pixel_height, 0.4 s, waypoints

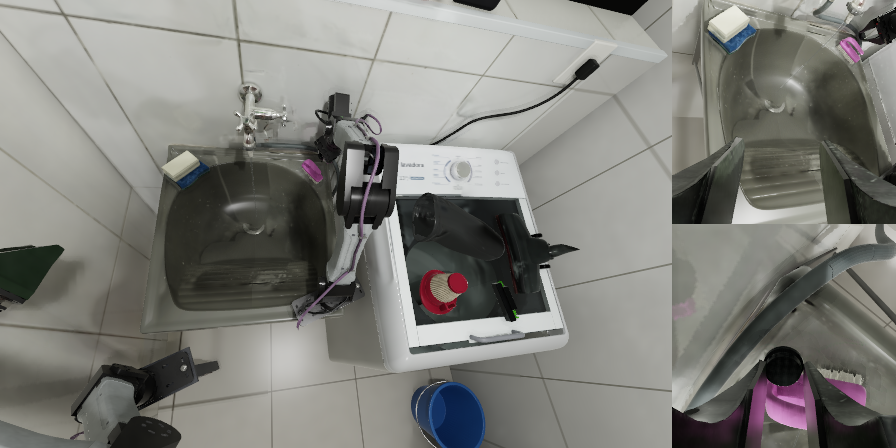R 117 711 585, 12 86 49, 62 33 -72, 24. L -338 453 129, 20 25 95, 89 -45 -7, 50. Camera 783, 20 89 42, 98 -22 0

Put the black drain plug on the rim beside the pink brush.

R323161047497500500489 L035251330500500500501
